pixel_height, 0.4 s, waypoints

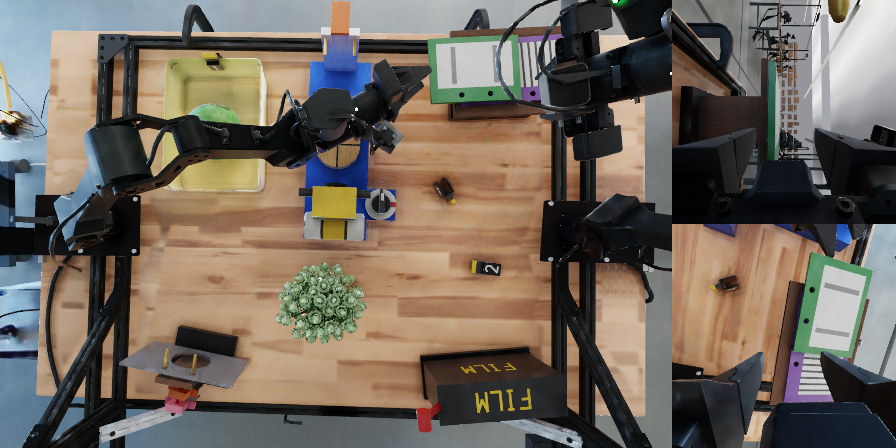R 287 508 197, -21 96 17, -21 -21 95, 47. L 130 596 259, 88 1 48, 0 -100 1, 49. Camera 737, -2 100 3, 100 2 0

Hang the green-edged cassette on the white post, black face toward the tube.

R546096230501500501501 L433072143500500500501
